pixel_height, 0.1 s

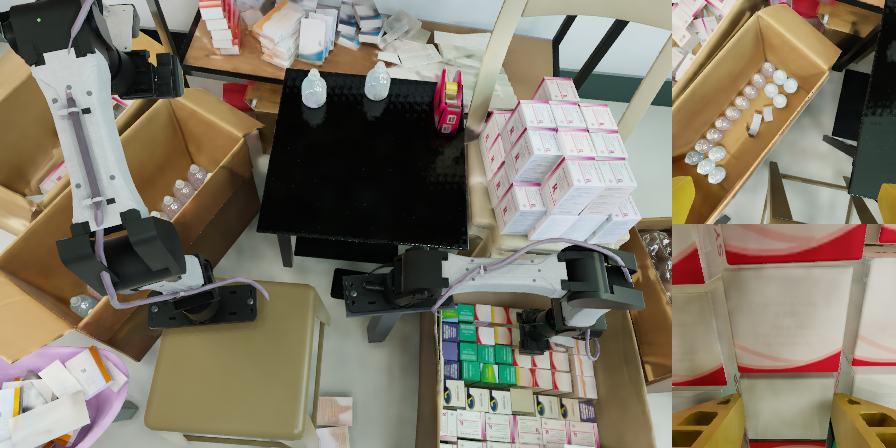R 514 1198 236, -2 100 0, -8 -1 -100, 43. L -286 583 491, -3 89 46, 99 -2 10, 94. Camera 1202, 3 91 41, 100 -3 0

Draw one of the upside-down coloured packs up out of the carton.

R522336009500500500494 L137087619
